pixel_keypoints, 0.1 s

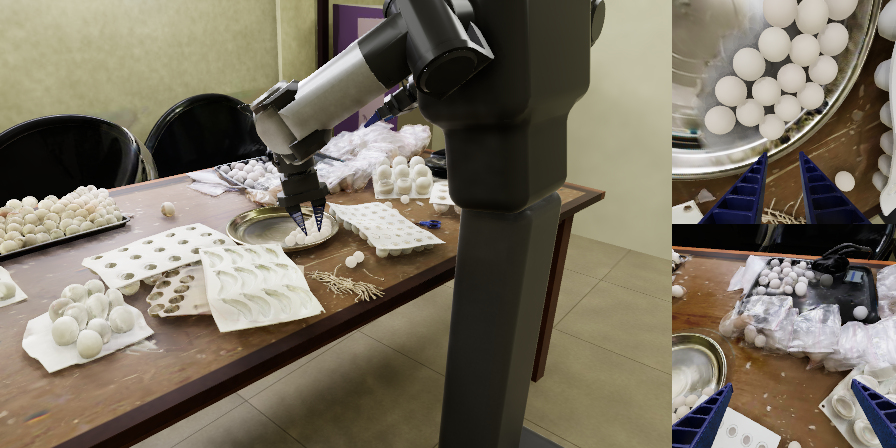R 114 -284 1437, -68 31 66, 59 -31 75, 103. L -58 13 1250, 20 89 41, 96 -26 10, 30. Camera 543, 0 -92 -38

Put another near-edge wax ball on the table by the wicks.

L459438506478502507462509506
